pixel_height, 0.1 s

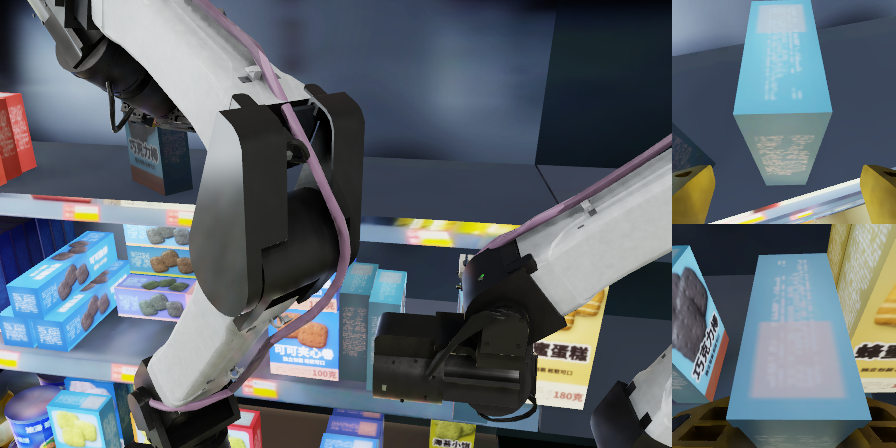R 161 368 533, 17 43 89, 98 -1 -19, 34. L -138 128 621, 36 50 79, 91 1 -42, 74. Camera 487, 0 38 93, 100 0 0

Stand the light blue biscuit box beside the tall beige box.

R462335117502493501489 L213119359500500500501
